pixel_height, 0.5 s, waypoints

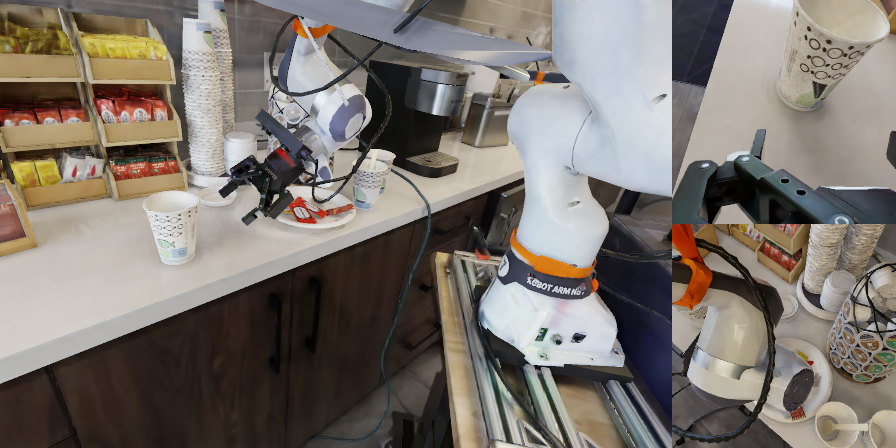R -175 323 634, -70 56 -45, -66 -26 70, 88. Camera 397, 4 47 88, 100 -9 0

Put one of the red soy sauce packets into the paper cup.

R261195092575463479469
